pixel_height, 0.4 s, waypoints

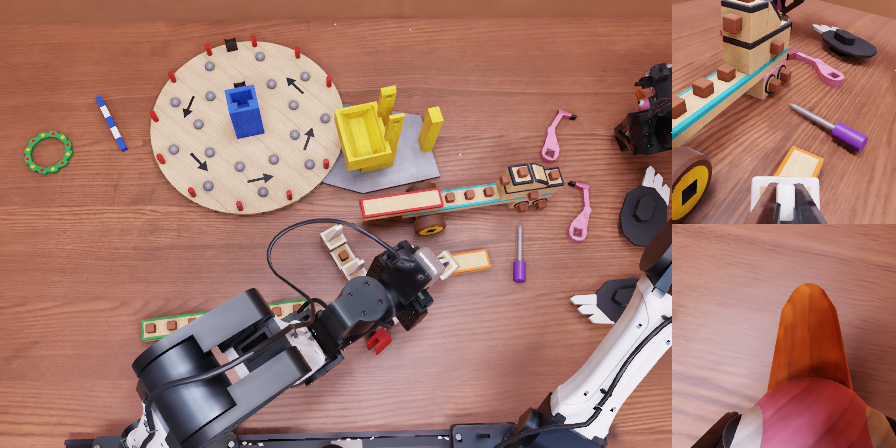R 517 855 467, -13 87 47, 97 1 25, 43. L 160 806 212, 81 26 53, 56 -9 -82, 5. Camera 895, 1 95 33, 100 -1 0

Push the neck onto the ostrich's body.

R638126047500500500501 L438267089500500500495
